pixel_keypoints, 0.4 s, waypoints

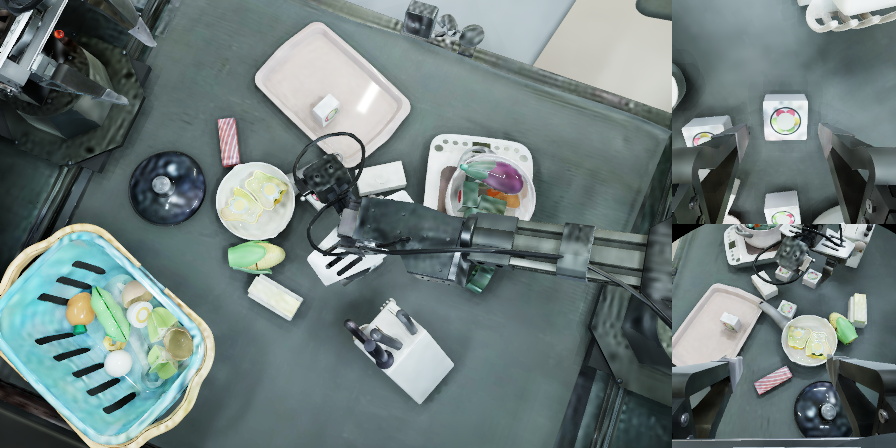R -218 -167 542, 68 38 63, -36 92 -16, 65. L 40 41 727, 0 16 99, -81 58 -10, 58. Camera 757, -1 -18 -98

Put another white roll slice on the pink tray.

R176157500 L533533517505573514550523514
